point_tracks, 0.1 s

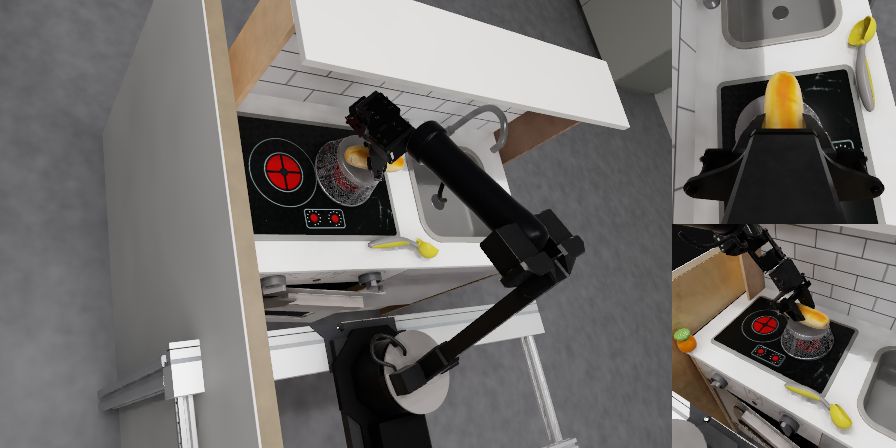R 63 -105 845, 9 26 96, 3 96 -26, 31. Camera 697, 52 -34 -79
0: (375.2, 122.4, 0.730)
1: (376.0, 141.0, 0.852)
2: (377.5, 172.0, 0.838)

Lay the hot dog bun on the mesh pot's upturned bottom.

0: (372.5, 121.1, 0.739)
1: (374.6, 148.2, 0.858)
2: (375.3, 160.2, 0.852)
